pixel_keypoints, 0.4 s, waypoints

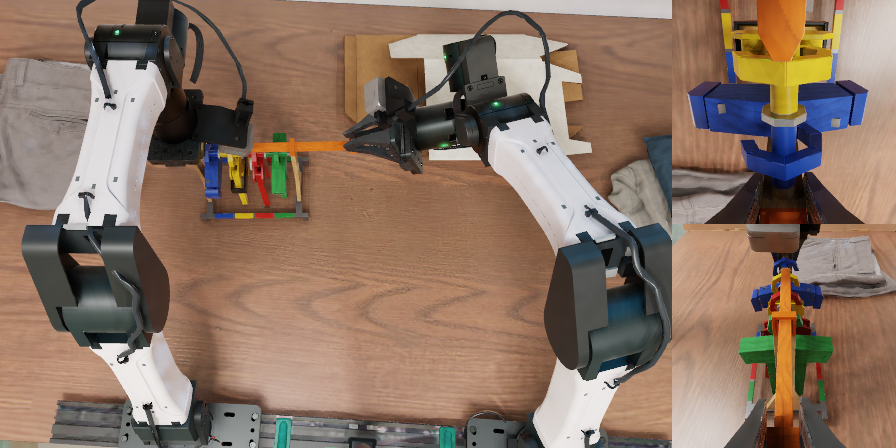R 23 -115 793, -93 12 35, 0 -95 31, 16. L -209 -102 827, -1 31 95, 1 95 -31, 18. Camera 921, 0 -30 -96

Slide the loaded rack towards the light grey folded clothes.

R583352497498385503499365497 L333333500355404503355385496
